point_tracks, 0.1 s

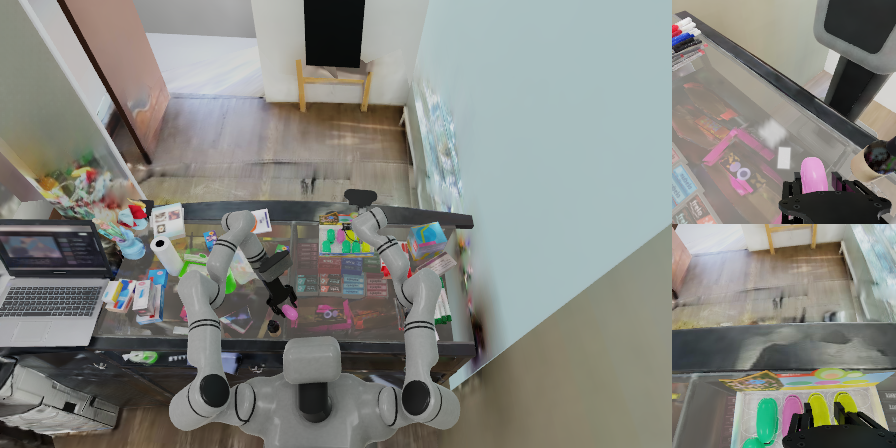R 57 16 1324, -12 8 99, 99 5 12, 30. L -150 265 1186, 37 81 44, -72 55 -41, 42. Camera 1156, 3 -57 -82
0: (358.4, 226.2, 1.205)
1: (345.1, 228.3, 1.321)
2: (359.3, 229.0, 1.326)
10: (270.7, 280.0, 1.133)
11: (280.2, 315.2, 1.173)
12: (295.5, 302.5, 1.199)

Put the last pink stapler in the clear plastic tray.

0: (358.3, 224.5, 1.198)
1: (344.9, 226.7, 1.314)
2: (359.1, 227.4, 1.320)
10: (270.9, 280.5, 1.135)
11: (280.4, 315.6, 1.176)
12: (295.6, 302.8, 1.201)
